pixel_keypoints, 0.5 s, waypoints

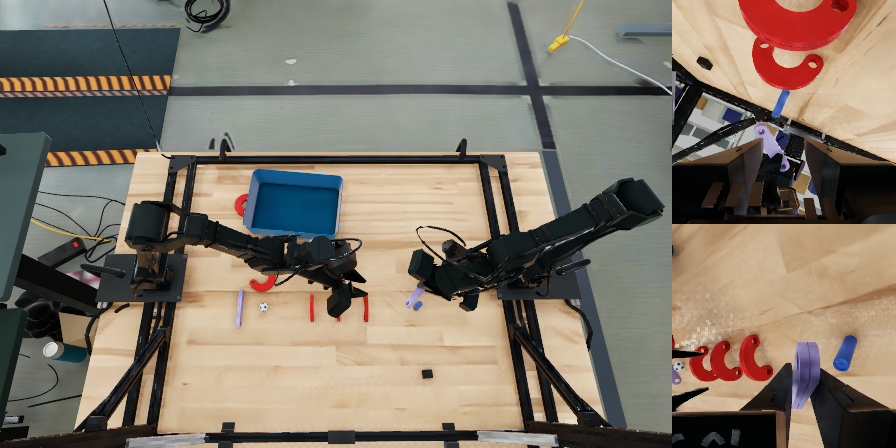R 203 147 949, -50 29 82, 80 52 31, 9. L 62 150 962, 83 38 41, -4 -69 72, 35. Camera 1036, 1 -40 -92

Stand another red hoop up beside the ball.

R624571508586593507593598503 L476561494515575507514608508
